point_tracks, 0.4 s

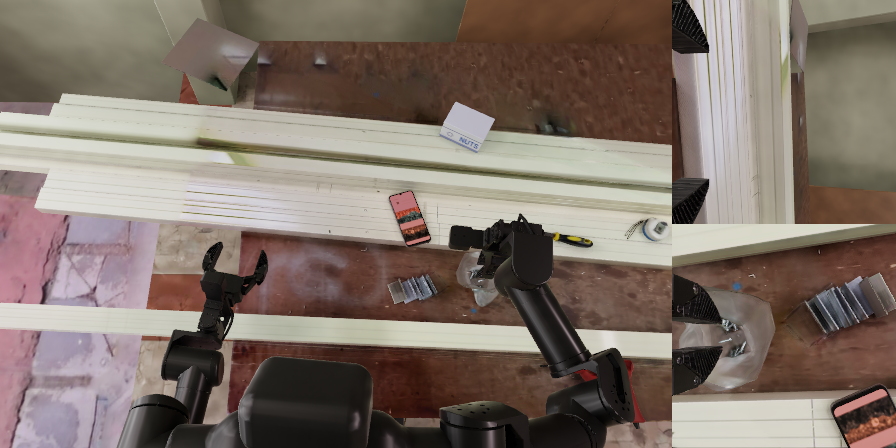R 375 112 1199, 0 37 93, 15 -92 37, 19. L -242 54 1235, 20 -78 60, 98 19 -8, 105. Camera 1298, 0 -37 -93
0: (498.5, 253.2, 1.088)
1: (483.0, 275.3, 1.192)
2: (483.5, 260.6, 1.206)
10: (228.3, 283.9, 1.164)
11: (266.7, 249.3, 1.230)
12: (220.7, 240.3, 1.241)

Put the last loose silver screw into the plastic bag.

0: (511.8, 266.1, 1.063)
1: (494.2, 287.9, 1.167)
2: (496.0, 272.1, 1.182)
